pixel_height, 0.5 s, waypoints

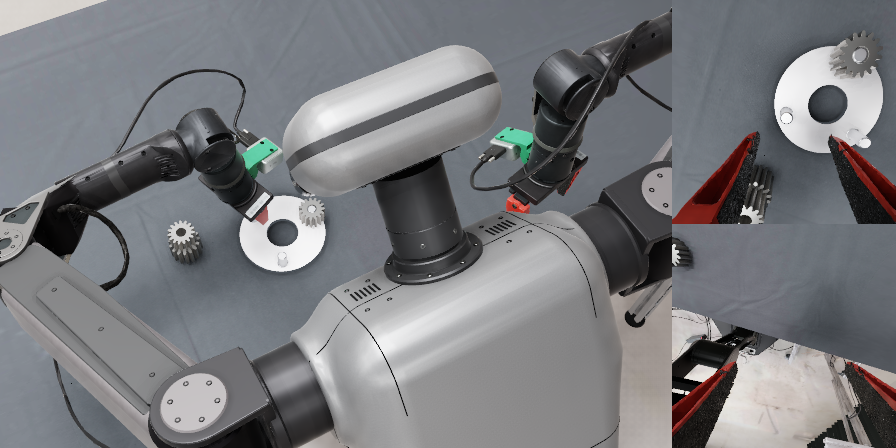R 287 1011 582, 3 99 -13, 74 7 67, 98. L -139 1118 644, 14 98 14, 75 -1 -67, 61. Camera 1188, 0 88 48, 100 0 0

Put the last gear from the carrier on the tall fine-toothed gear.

L309206055512524487501
